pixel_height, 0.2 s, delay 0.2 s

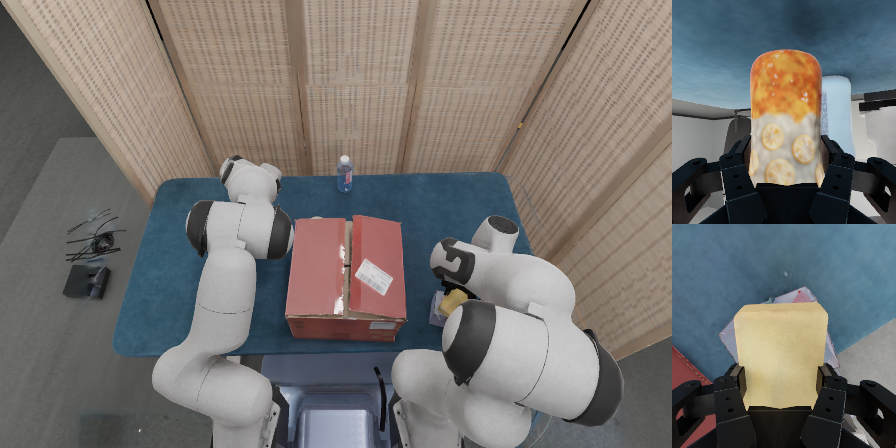R 328 1077 450, -11 98 -14, 79 0 -61, 53. L -380 1102 605, -45 40 -80, 87 0 -50, 55. Camera 1211, -2 83 55, 100 2 0

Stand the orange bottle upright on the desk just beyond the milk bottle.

R457301119500500500460 L226261090500500500460
